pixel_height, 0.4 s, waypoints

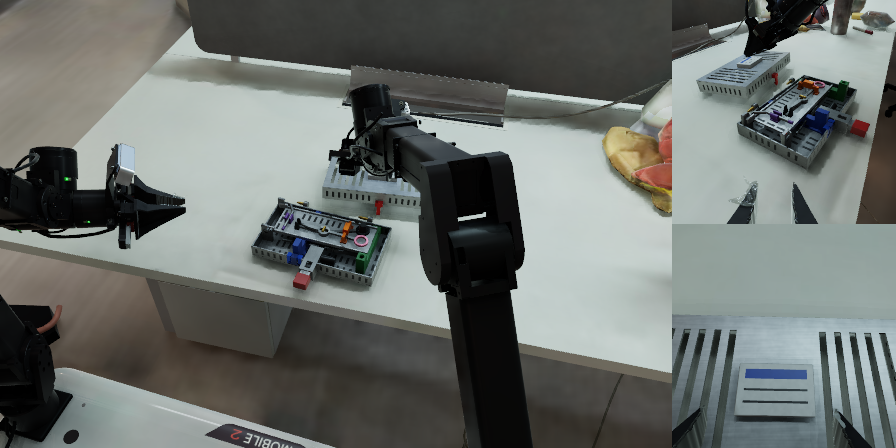R 83 609 770, 11 71 69, 99 1 -17, 67. L -249 584 635, 95 17 24, 25 -1 -97, 18. Camera 690, 0 70 71, 100 0 0

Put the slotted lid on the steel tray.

R384170050501499499501 L177207106500500500501
